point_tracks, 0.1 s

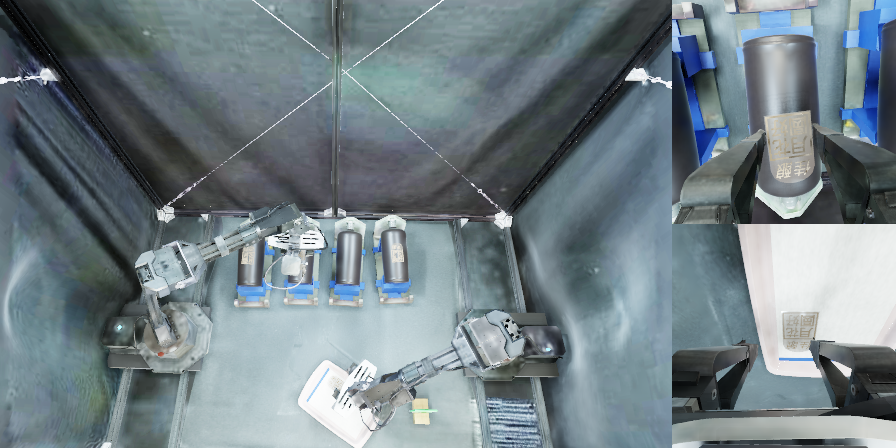R 19 446 1145, -25 23 94, -58 74 -34, 48. L -109 87 1178, -4 52 86, -100 -6 -1, 35. Camera 1260, 1 -45 -89
0: (355.2, 387.4, 1.033)
1: (349.5, 370.6, 1.157)
2: (335.7, 391.4, 1.134)
10: (296.9, 233.6, 1.075)
11: (289.4, 253.4, 1.177)
12: (308.2, 254.4, 1.178)

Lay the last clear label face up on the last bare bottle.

0: (354.5, 389.4, 1.023)
1: (347.9, 373.0, 1.147)
2: (334.1, 394.2, 1.123)
10: (297.9, 233.6, 1.073)
11: (291.1, 253.4, 1.175)
12: (308.4, 254.5, 1.175)
